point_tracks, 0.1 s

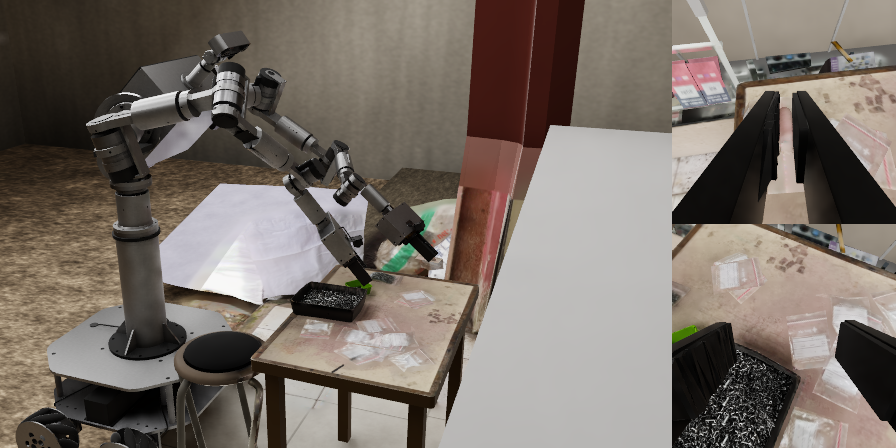R 66 122 1746, 58 74 35, 13 33 -93, 72. L 265 85 1936, 69 71 -14, -48 30 -82, 9. Camera 848, 0 -94 -34
0: (334.6, 237.8, 1.705)
1: (359.3, 265.3, 1.789)
2: (365.3, 279.8, 1.703)
10: (400.3, 223.9, 1.953)
11: (428.5, 256.1, 1.924)
12: (432.2, 252.6, 1.948)

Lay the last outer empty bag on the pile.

0: (334.6, 237.2, 1.707)
1: (359.1, 264.6, 1.792)
2: (365.4, 279.1, 1.706)
10: (403.8, 219.7, 1.952)
11: (431.7, 251.8, 1.922)
12: (434.7, 249.5, 1.938)
